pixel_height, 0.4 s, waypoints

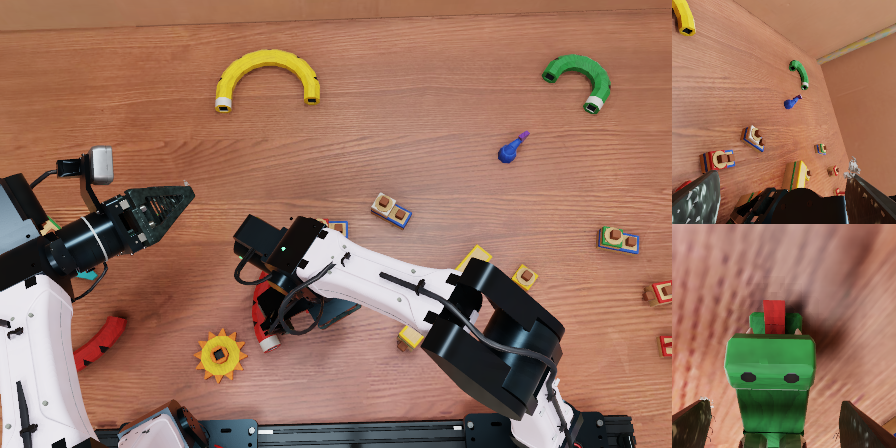R -21 860 197, 13 99 7, -49 0 87, 60. L -207 654 271, 75 29 59, 51 -83 -24, 58. Camera 908, -1 94 34, 100 1 0

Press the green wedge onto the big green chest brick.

R316280114505500509501 L166194244483483507499
